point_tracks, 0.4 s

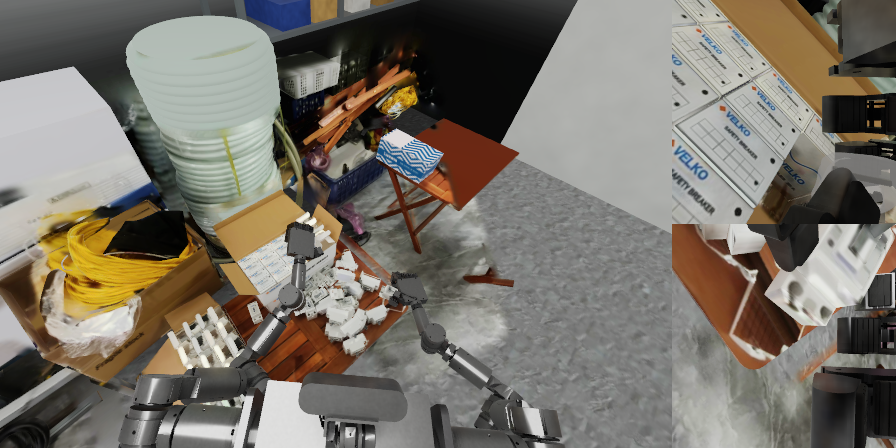R 259 301 1278, -27 53 80, -40 69 -60, 31, tips -59 -70 133, -70 -117 137, -38 -117 124, -6 -90 64. L -154 72 1215, -30 33 90, -35 -91 22, 0, tips -61 106 95, -55 109 109, -27 121 113, -11 105 33. Camera 1254, 3 -64 -77
0: (409.0, 283.2, 1.182)
1: (397.5, 288.7, 1.293)
2: (394.2, 298.6, 1.263)
3: (-0.059, -0.070, 0.133)
4: (-0.070, -0.117, 0.137)
5: (-0.038, -0.117, 0.124)
6: (-0.006, -0.090, 0.064)
10: (304.3, 232.7, 1.107)
11: (297.6, 239.4, 1.217)
12: (299.2, 243.9, 1.213)
13: (-0.061, 0.106, 0.095)
14: (-0.055, 0.109, 0.109)
15: (-0.027, 0.121, 0.113)
16: (-0.011, 0.105, 0.033)

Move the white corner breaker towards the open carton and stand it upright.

0: (409.0, 283.9, 1.184)
1: (396.9, 290.9, 1.290)
2: (394.7, 297.7, 1.269)
3: (-0.058, -0.070, 0.133)
5: (-0.038, -0.116, 0.124)
10: (303.6, 232.5, 1.108)
11: (297.9, 239.1, 1.219)
12: (299.8, 243.5, 1.215)
15: (-0.027, 0.122, 0.113)
